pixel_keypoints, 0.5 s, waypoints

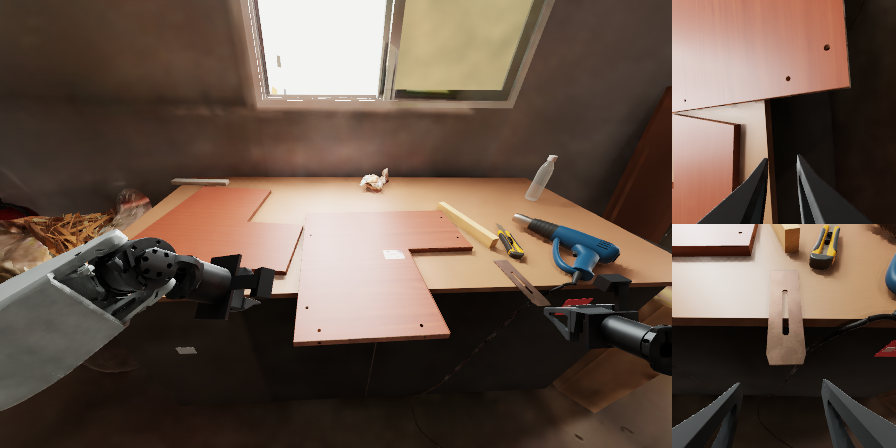R 515 199 516, -7 -1 100, 100 -2 7, 64. L -158 139 444, 39 43 82, -3 89 -45, 24. Base. Camera 477, 1 -83 -55

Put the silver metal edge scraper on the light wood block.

R758649643684617612717613611 L366586500417626497422587503
